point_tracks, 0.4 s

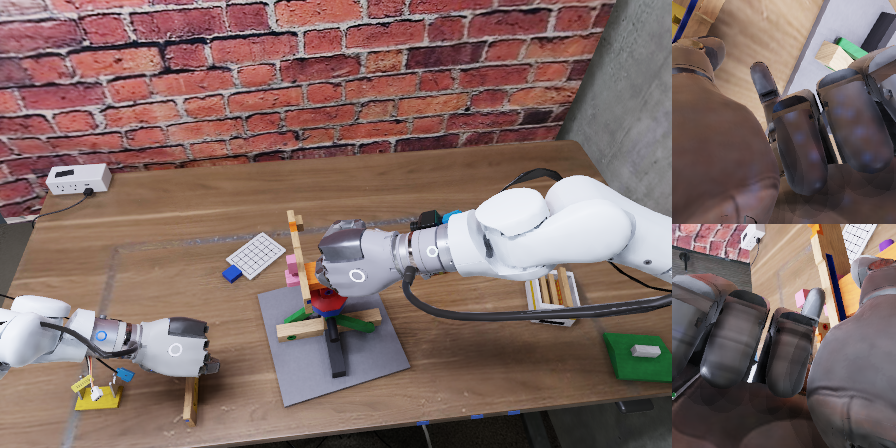R 8 43 711, -22 -31 93, 97 -13 18, 27, tips -57 -147 230, -54 -181 230, -26 -147 133, -5 -150 127, 11 -158 120. L -248 249 842, -1 15 99, 98 -17 3, 23, tips -71 152 216, -70 183 216, -34 149 119, -14 153 120, 4 157 115. Camera 873, 0 -65 -76
0: (362.8, 286.3, 0.600)
1: (326.5, 254.7, 0.707)
2: (356.4, 250.2, 0.716)
3: (-0.057, -0.147, 0.230)
4: (-0.054, -0.181, 0.230)
5: (-0.026, -0.147, 0.133)
6: (-0.005, -0.150, 0.127)
7: (0.011, -0.158, 0.120)
10: (176.9, 372.6, 0.724)
11: (210.7, 359.4, 0.843)
12: (186.8, 363.7, 0.842)
13: (-0.071, 0.152, 0.216)
14: (-0.070, 0.183, 0.216)
15: (-0.034, 0.149, 0.119)
16: (-0.014, 0.153, 0.120)
17: (0.004, 0.157, 0.115)

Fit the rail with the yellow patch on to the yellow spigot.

0: (362.9, 286.4, 0.600)
1: (325.8, 254.8, 0.707)
2: (357.1, 250.2, 0.716)
4: (-0.054, -0.180, 0.230)
5: (-0.026, -0.147, 0.132)
10: (173.8, 378.1, 0.729)
11: (205.9, 365.9, 0.849)
12: (180.5, 370.0, 0.846)
14: (-0.070, 0.182, 0.216)
15: (-0.034, 0.149, 0.120)
